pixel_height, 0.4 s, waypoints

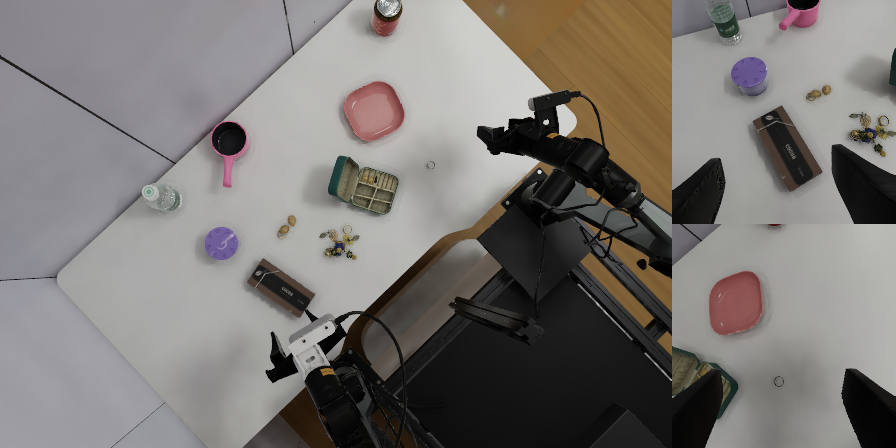R 333 1198 269, -47 77 43, 88 39 27, 78. L -79 1175 -127, -41 70 58, 85 5 53, 73. Camera 1436, 0 100 6, 100 0 0

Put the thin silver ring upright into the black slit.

R456134163453538493480 L309270243485537494478
